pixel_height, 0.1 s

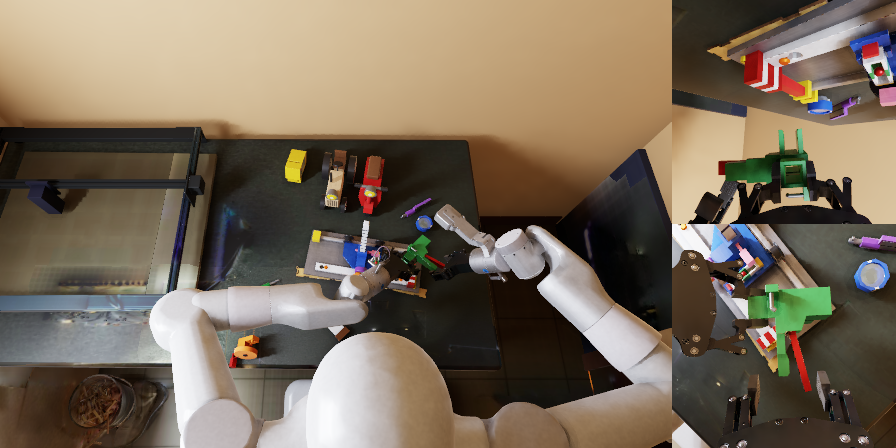R 261 1033 365, -38 90 23, 70 11 71, 54. L 179 1063 394, 60 59 54, -71 9 70, 23. Camera 1191, 0 91 42, 100 0 0

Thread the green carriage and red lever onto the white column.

R440265148500500500501 L407259128500500500477
